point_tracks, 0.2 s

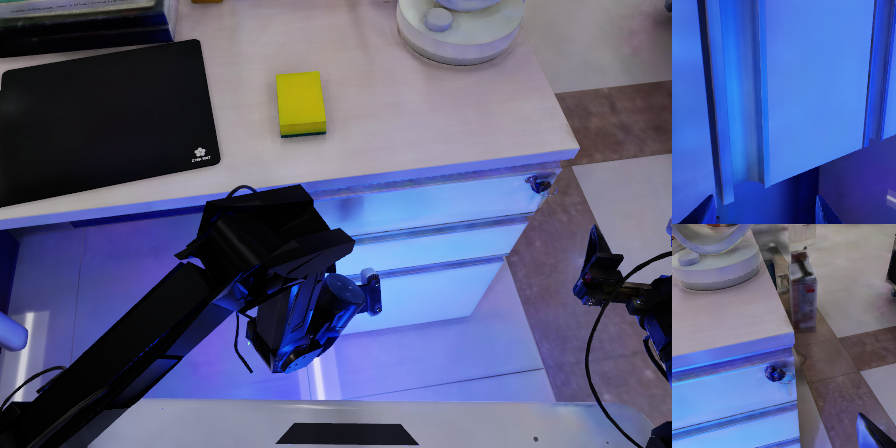R 326 17 575, 3 -70 72, 99 10 5, 87. L -26 80 885, 6 -41 91, 9 91 40, 46. Camera 616, 0 -50 -87
0: (685.2, 333.7, 0.489)
1: (588.7, 235.2, 0.572)
2: (684.3, 244.8, 0.578)
10: (313.8, 312.1, 0.776)
11: (322.6, 288.8, 0.898)
12: (318.7, 254.3, 0.872)

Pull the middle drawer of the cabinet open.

0: (685.2, 333.7, 0.489)
1: (588.7, 235.1, 0.572)
2: (684.3, 244.8, 0.578)
10: (319.8, 313.4, 0.788)
11: (326.1, 288.8, 0.910)
12: (324.6, 255.6, 0.883)
